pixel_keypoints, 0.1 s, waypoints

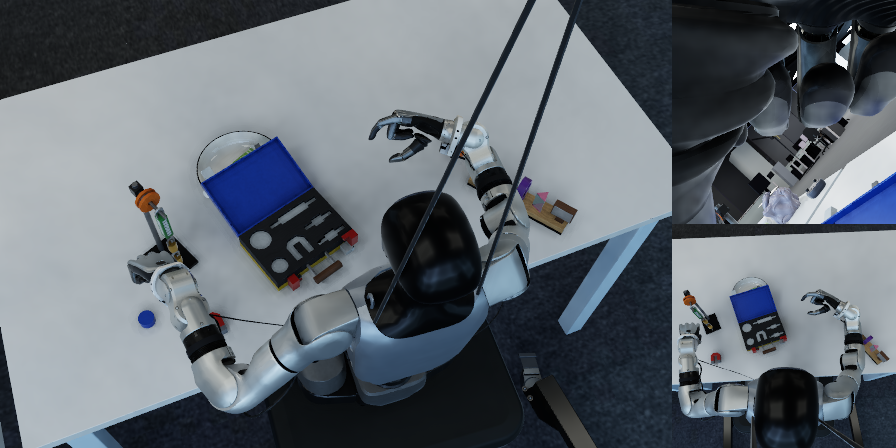R 87 -136 1357, -69 66 -31, -67 -74 -10, 44, tips -38 67 132, -36 125 131, -32 75 77, -47 78 73, -57 80 60. L -315 111 1369, 1 53 85, -54 -71 45, 45, tips 11 69 134, 9 128 131, 14 82 77, 29 84 75, 42 84 66. Camera 1305, 0 -51 -86

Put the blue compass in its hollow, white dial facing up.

R591327501561410500535366500t500500500i500500500 L316547503322574504339617502t500501500i500500500
